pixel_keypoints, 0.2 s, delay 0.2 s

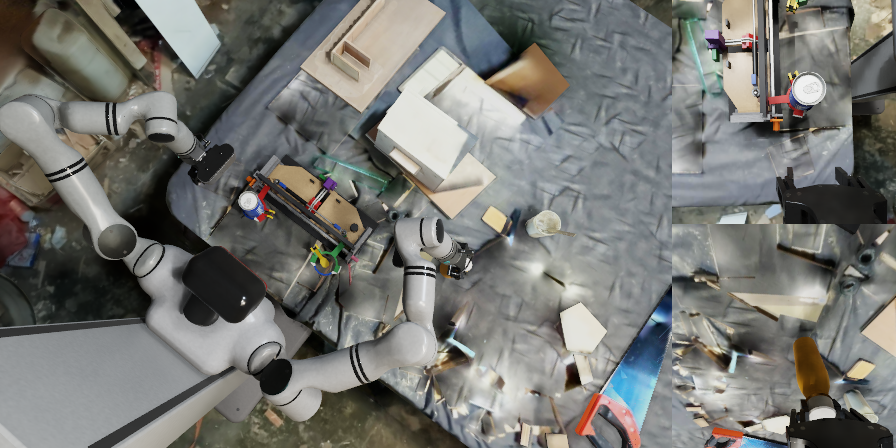R 321 101 1113, 49 27 83, 23 -96 17, 36. L -325 -139 1154, 1 17 98, -64 76 -13, 63. Camera 1321, 0 -17 -98

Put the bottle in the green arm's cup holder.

R597546471612570476614557470 L352388503356432502379392503
